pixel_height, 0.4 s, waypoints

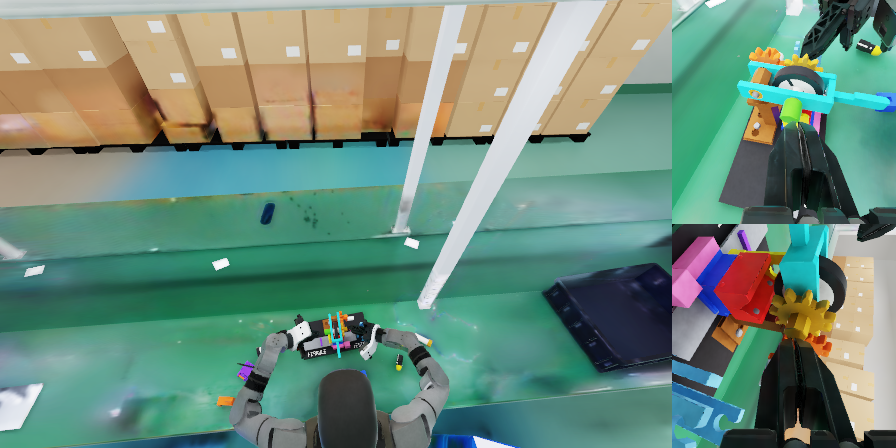R 42 1015 383, -87 34 35, -32 -94 11, 0. L -75 976 350, 77 51 38, 38 10 -92, 0. Camera 1129, -1 75 66, 100 1 0

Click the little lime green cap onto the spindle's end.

R350328114500500500500 L318335129494496497500
